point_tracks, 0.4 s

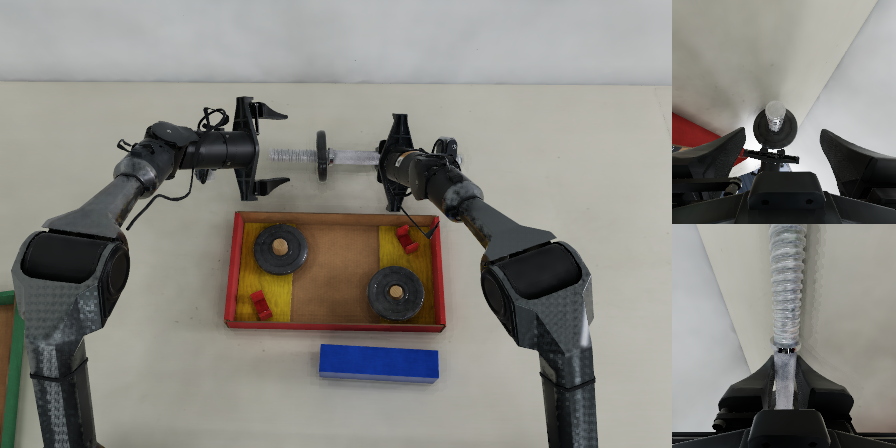R 85 -119 1022, -26 -23 94, -5 97 23, 24. L -97 -128 959, 67 -11 74, -2 -99 -12, 99. Camera 909, 1 -42 -91
0: (408.6, 167.5, 0.910)
1: (383.9, 146.1, 1.017)
2: (382.3, 170.6, 1.027)
10: (221.0, 149.6, 0.871)
11: (277.4, 113.3, 0.952)
12: (279.9, 183.9, 0.966)

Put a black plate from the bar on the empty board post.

0: (407.9, 169.0, 0.912)
1: (383.2, 155.7, 1.023)
2: (382.5, 166.7, 1.028)
10: (223.9, 150.7, 0.868)
11: (283.5, 116.3, 0.947)
12: (283.4, 187.7, 0.960)
